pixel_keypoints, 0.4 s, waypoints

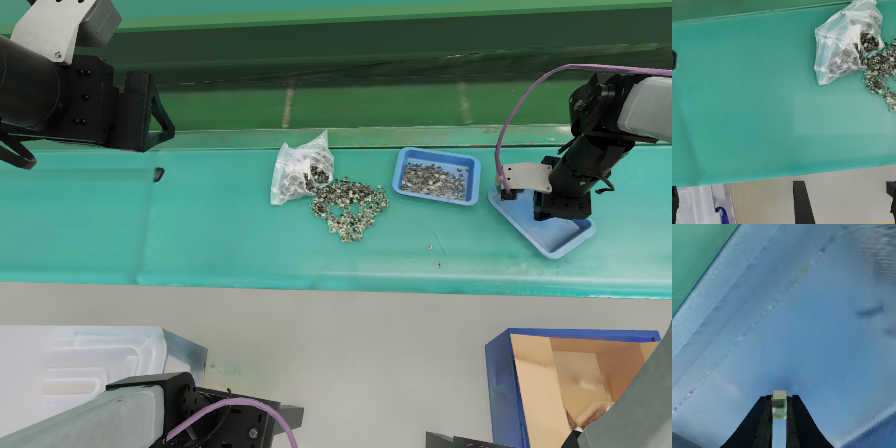R 361 -19 591, 8 48 87, 29 -85 44, 6. L -223 -102 351, 12 -1 99, 99 11 -12, 90. Camera 559, -8 -47 -88

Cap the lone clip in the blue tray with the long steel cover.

R741421501703497495703470505 L159281500
